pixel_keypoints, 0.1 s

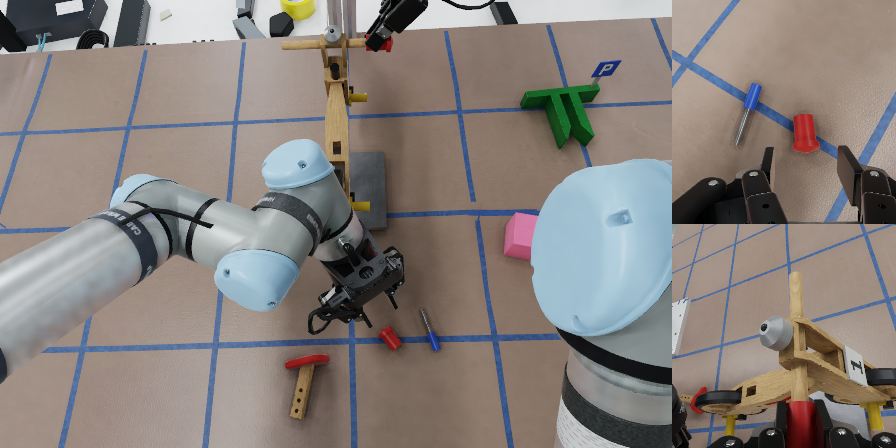R 56 -266 641, -57 61 55, 2 -66 75, 22. L 69 138 710, 38 69 62, -83 55 -11, 47. Camera 801, -6 -41 -91

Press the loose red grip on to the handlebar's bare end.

R596122500539226513538219488 L524575529532662522561627530
